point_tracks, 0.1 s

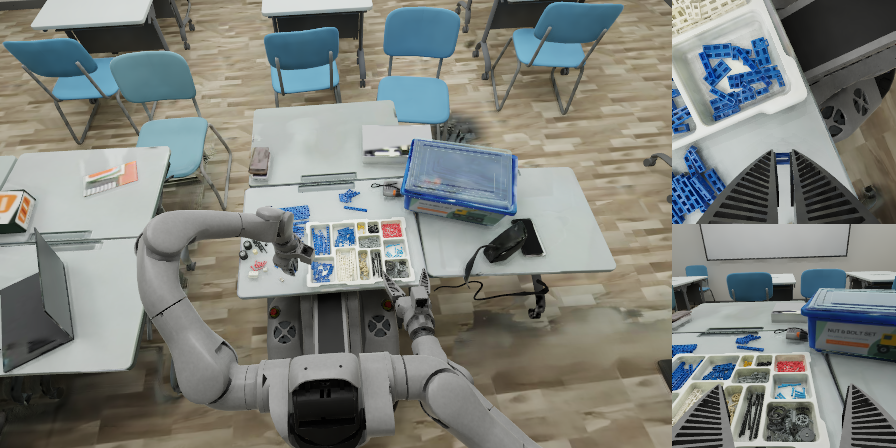R 219 158 1205, -6 -59 80, 100 -6 4, 119. L -152 168 1330, 3 53 85, -35 80 -48, 13. Camera 1271, -3 -53 -85
0: (412.4, 301.2, 1.109)
1: (382.5, 274.4, 1.202)
2: (425.1, 271.6, 1.207)
10: (288.6, 255.8, 1.228)
11: (291.5, 275.2, 1.322)
12: (295.2, 267.1, 1.338)

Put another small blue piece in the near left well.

10: (299.7, 255.9, 1.229)
11: (301.7, 275.2, 1.323)
12: (305.4, 267.8, 1.338)
